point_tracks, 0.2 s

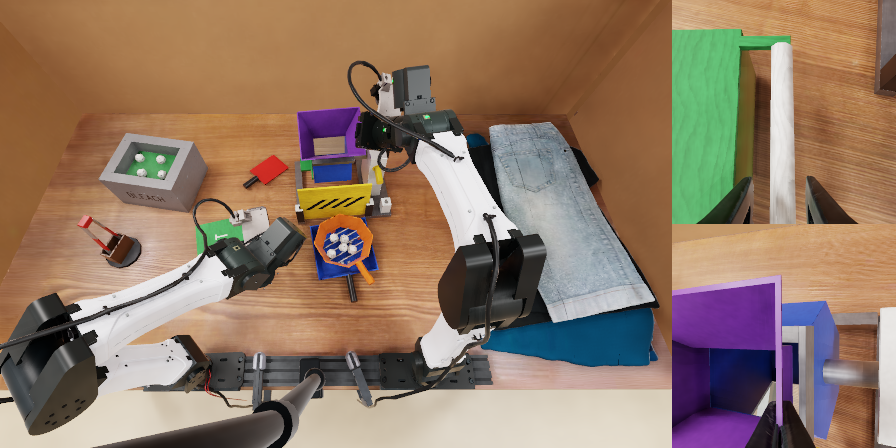R 51 -194 720, -48 -20 85, 87 1 49, 2. L -167 49 759, -17 -18 97, 97 -22 13, 26. Camera 805, 0 -46 -89
0: (394.8, 132.3, 0.617)
1: (355.4, 133.6, 0.714)
2: (363.9, 135.0, 0.725)
10: (260.3, 260.7, 0.643)
11: (272.9, 243.4, 0.762)
12: (252.8, 247.9, 0.756)

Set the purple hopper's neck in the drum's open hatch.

0: (394.4, 134.2, 0.625)
1: (356.0, 135.3, 0.722)
2: (363.6, 136.6, 0.732)
10: (260.4, 260.6, 0.643)
11: (273.1, 243.4, 0.762)
12: (252.6, 248.0, 0.756)
